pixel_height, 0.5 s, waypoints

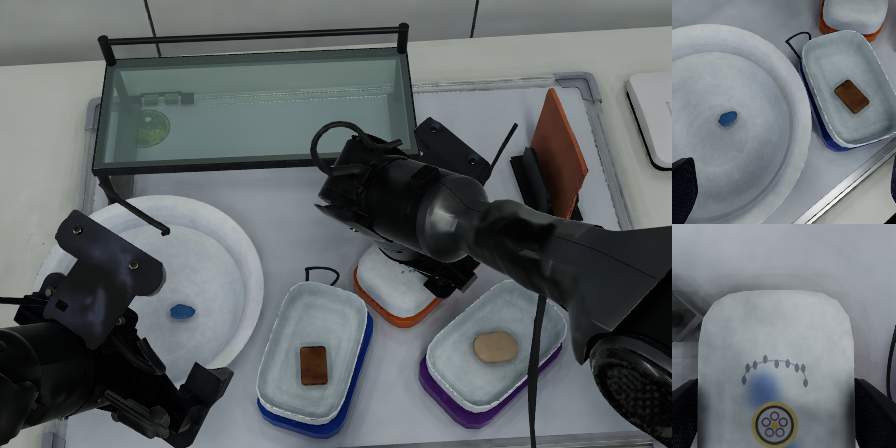R 81 676 387, 28 92 29, 69 1 -73, 76. L -136 550 231, 31 83 47, 84 0 -55, 100. Camera 729, -1 85 52, 100 1 0

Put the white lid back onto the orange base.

R425248051500500500520 L162346179500500500501
